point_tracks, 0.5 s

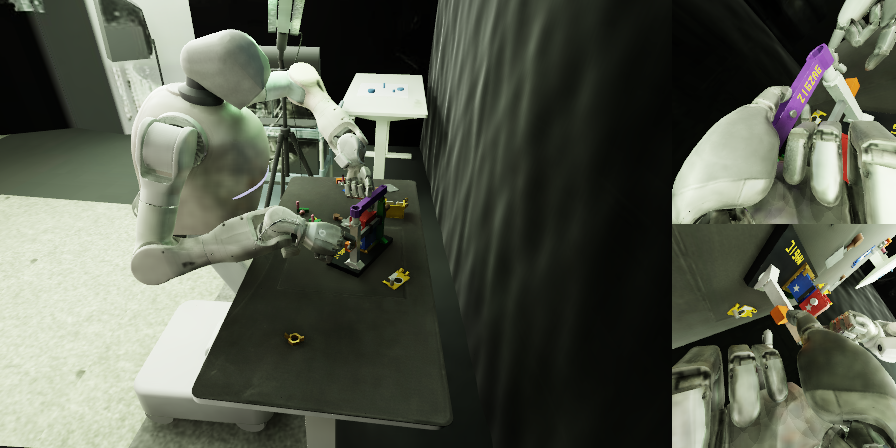R 18 64 1174, 40 39 83, -79 -31 52, 36, tips -54 -73 197, -51 -116 196, -28 -80 96, -7 -84 89, 10 -90 78. L 99 -73 1231, 2 55 -84, -2 84 55, 24, tips -43 77 194, -42 110 194, -25 77 97, -6 79 93, 13 85 83. Camera 816, 0 -85 -53
0: (324.9, 230.3, 1.074)
1: (349.7, 248.9, 1.159)
2: (334.5, 242.6, 1.188)
3: (-0.054, -0.073, 0.197)
4: (-0.051, -0.116, 0.196)
5: (-0.028, -0.080, 0.096)
6: (-0.007, -0.084, 0.089)
7: (0.010, -0.090, 0.078)
10: (365.0, 182.5, 1.332)
11: (367.5, 206.6, 1.244)
12: (368.5, 194.1, 1.219)
13: (-0.043, 0.077, 0.194)
14: (-0.042, 0.110, 0.194)
15: (-0.025, 0.077, 0.097)
16: (-0.006, 0.079, 0.093)
17: (0.013, 0.085, 0.083)

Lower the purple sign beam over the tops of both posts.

0: (324.9, 230.4, 1.074)
1: (350.0, 249.0, 1.159)
2: (334.3, 242.5, 1.189)
10: (364.8, 184.7, 1.336)
11: (367.5, 205.5, 1.240)
12: (367.9, 199.9, 1.230)
